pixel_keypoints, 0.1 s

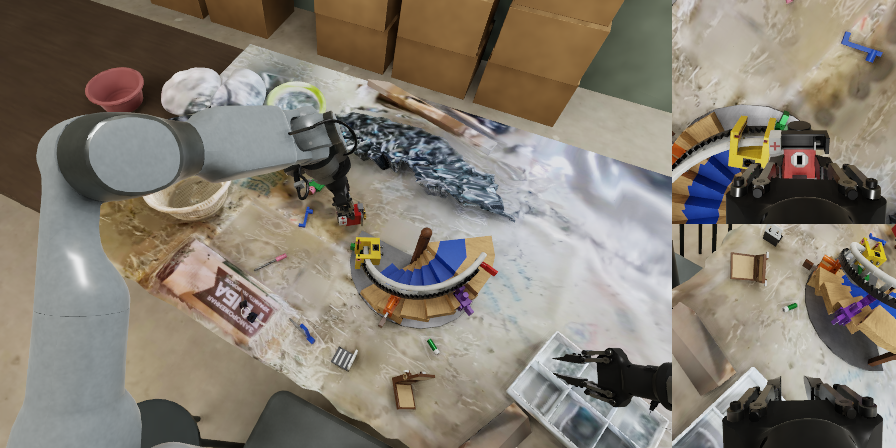R 419 269 751, -43 16 89, 5 -98 19, 28. L 35 -31 952, 28 47 84, -16 -84 52, 34. Camera 949, 0 -53 -85

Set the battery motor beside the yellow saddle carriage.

R790731500722735499720690501 L501460466515498458515510477
